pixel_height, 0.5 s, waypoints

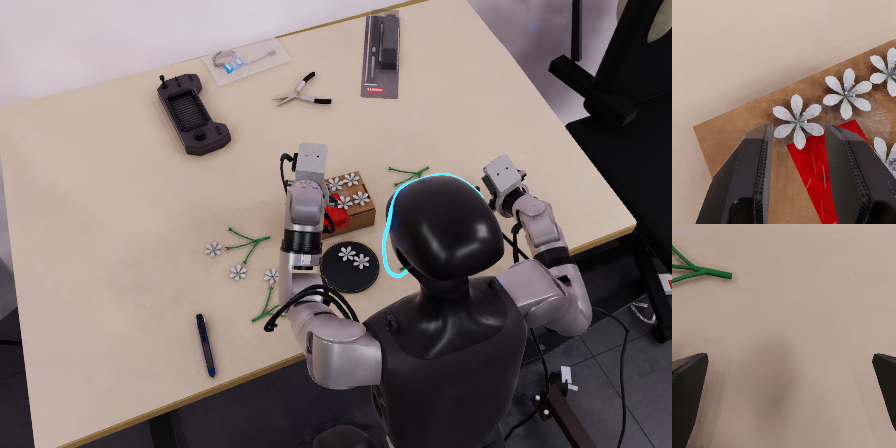R 286 1027 795, -45 40 80, 81 -20 55, 82. L -34 980 740, 9 72 69, 99 -1 -13, 27. Camera 1070, 0 83 56, 100 0 0

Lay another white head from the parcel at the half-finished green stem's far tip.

R479180044500500500501 L317191068500500500507
